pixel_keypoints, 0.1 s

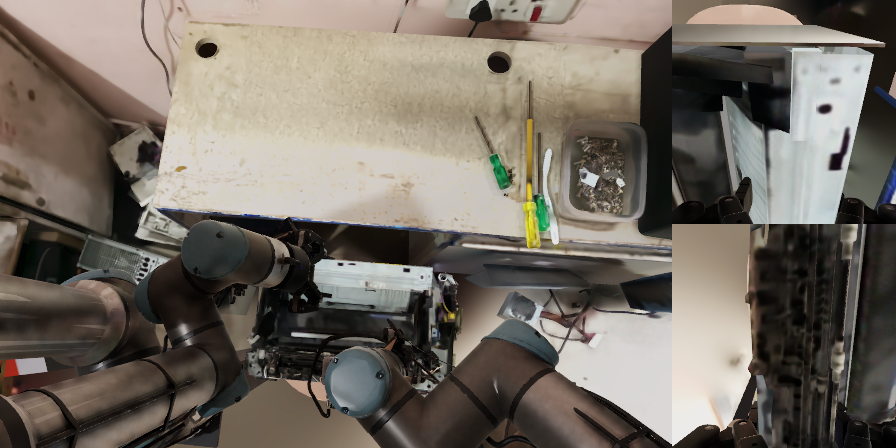R 110 256 818, 29 25 92, 8 -97 24, 58. L -17 98 870, 48 22 85, 9 -98 20, 62. Camera 893, -2 -21 -98

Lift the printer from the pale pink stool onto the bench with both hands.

R551733429564744445565708434 L446567433487562437485597446
